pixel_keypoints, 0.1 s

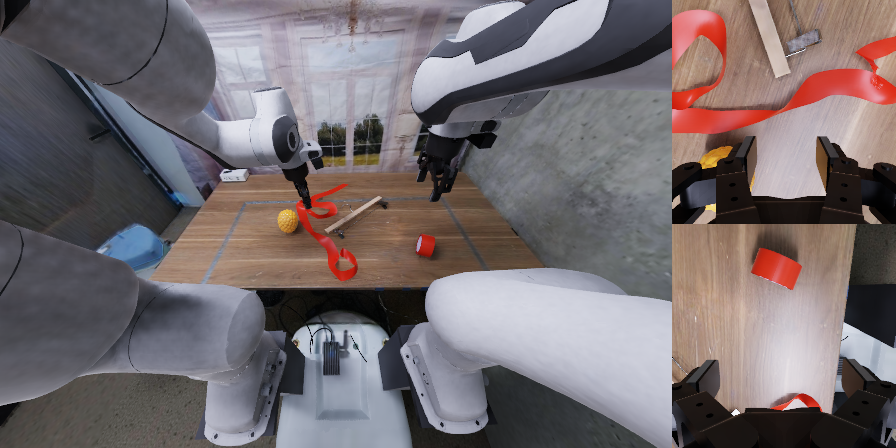R 252 -97 521, 4 69 73, 6 72 -69, 85. L -104 -83 658, 14 64 76, 35 68 -64, 42. Camera 636, -2 -68 -73

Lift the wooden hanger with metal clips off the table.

L471426560485476545477459553
